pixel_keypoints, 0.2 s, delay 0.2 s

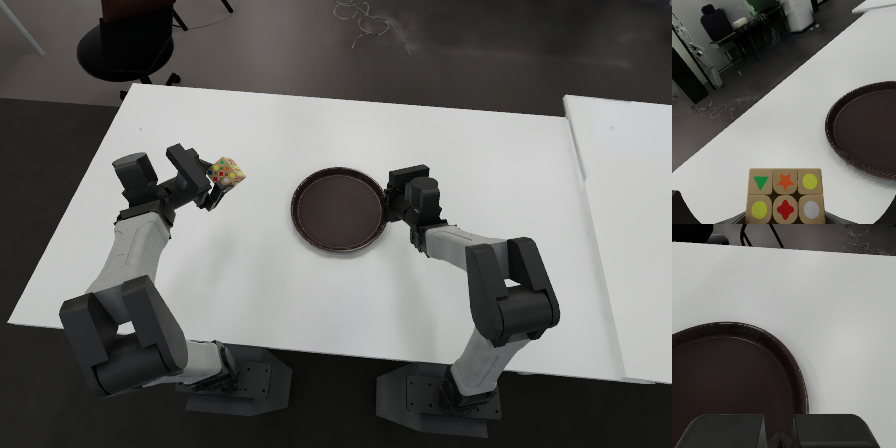R 128 -54 911, -38 -48 79, 92 -23 30, 0. L -266 -106 778, 60 -50 62, 62 78 2, 52. Camera 820, 2 -46 -89

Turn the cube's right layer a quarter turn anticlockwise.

R575498478546470479552467481 L339467500391440499381423501
